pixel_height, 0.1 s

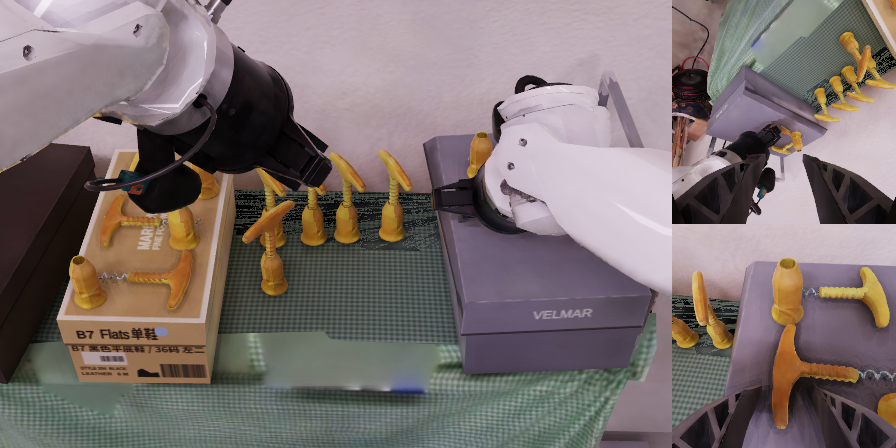R 157 597 625, -2 78 62, 100 -3 6, 39. L -29 397 480, 42 79 45, -70 -4 72, 35. Camera 728, -1 70 72, 100 2 0

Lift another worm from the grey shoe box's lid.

R491213131500499500461 L306157331500500500501
